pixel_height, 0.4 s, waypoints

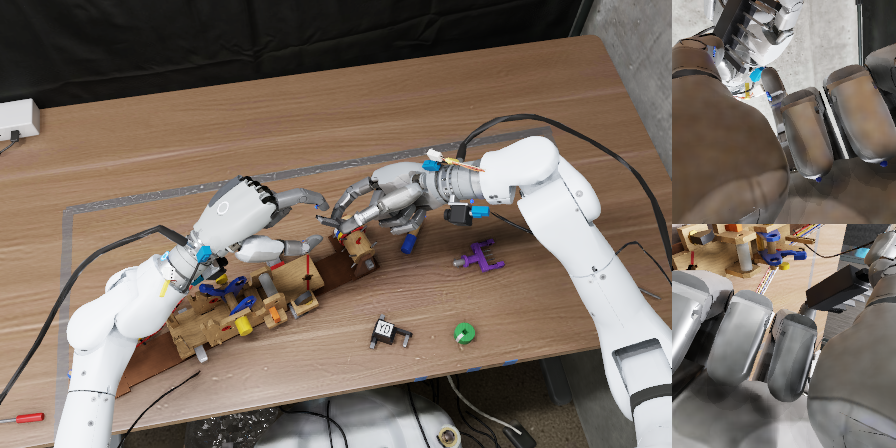R 13 834 436, -71 31 -63, 21 -75 -62, 49, tips -67 -133 234, -64 -195 235, -30 -145 134, -9 -147 131, 10 -153 122. L -25 810 428, 83 51 22, 19 -62 76, 34, tips -62 146 224, -62 192 226, -30 153 127, -9 155 123, 10 161 115. Camera 1131, 0 88 47, 100 0 0

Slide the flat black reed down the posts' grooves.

R345225297501500500453t500500500i500500500m500500500r500500500 L342227298500503497496t501501500i501498500r500500500
